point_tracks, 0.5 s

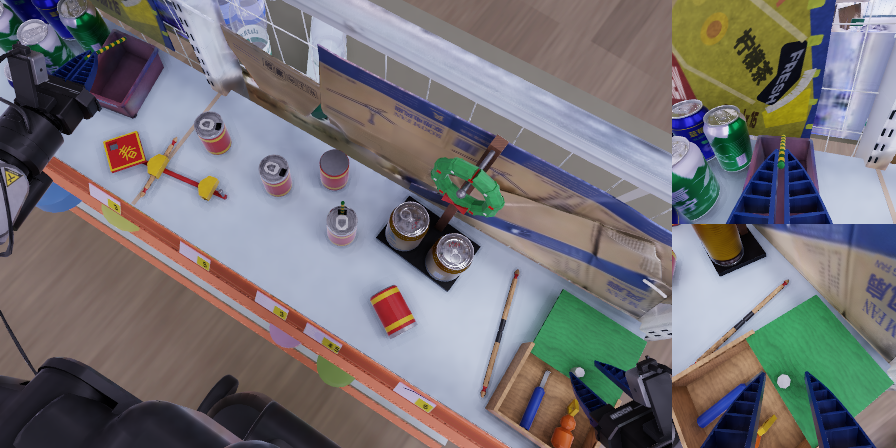R 382 229 733, -25 -35 90, 92 -37 11, 40. L -422 -282 834, 32 -83 46, 95 30 -10, 6. Camera 843, 0 -29 -96
0: (656.1, 434.8, 0.624)
1: (571.8, 383.8, 0.729)
2: (606.1, 368.0, 0.736)
10: (49.3, 110.2, 0.779)
11: (96.9, 61.6, 0.833)
12: (83.6, 57.6, 0.835)

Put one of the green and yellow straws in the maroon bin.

0: (656.3, 434.7, 0.624)
1: (571.9, 383.8, 0.729)
2: (606.5, 367.9, 0.736)
10: (58.0, 118.3, 0.804)
11: (102.5, 70.2, 0.858)
12: (92.0, 67.0, 0.860)
